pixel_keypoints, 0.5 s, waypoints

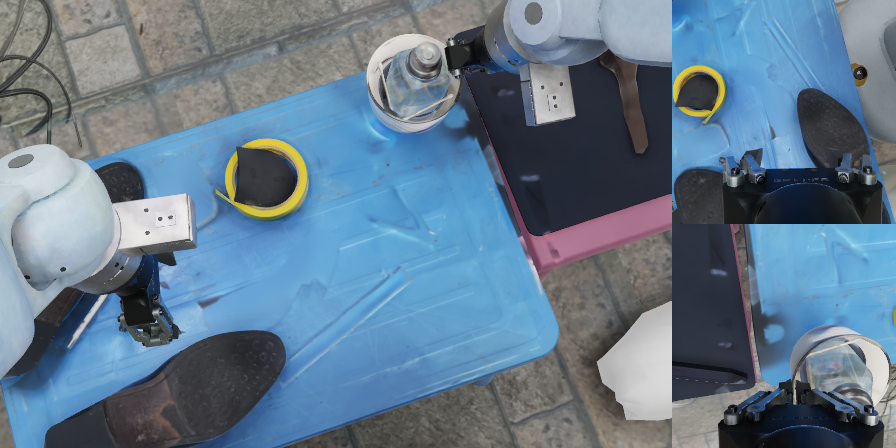R 136 -177 1189, -22 2 98, -96 19 -22, 4. L -162 74 1043, 17 27 95, 12 95 -29, 70. Camera 1196, 0 -29 -96

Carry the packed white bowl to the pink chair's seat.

R821239498775265498759269498 L297568500
